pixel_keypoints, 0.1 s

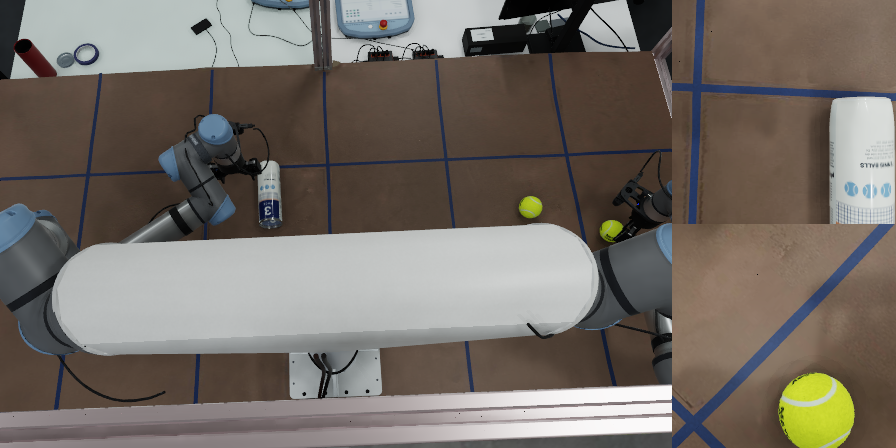R 853 18 1561, 1 33 94, 68 -70 24, 87. L -291 -134 1576, 2 32 95, 99 -10 1, 87. Camera 1587, -2 -33 -94

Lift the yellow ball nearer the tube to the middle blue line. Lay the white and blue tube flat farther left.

R807488500776528500795491500 L421415522445438521411444520
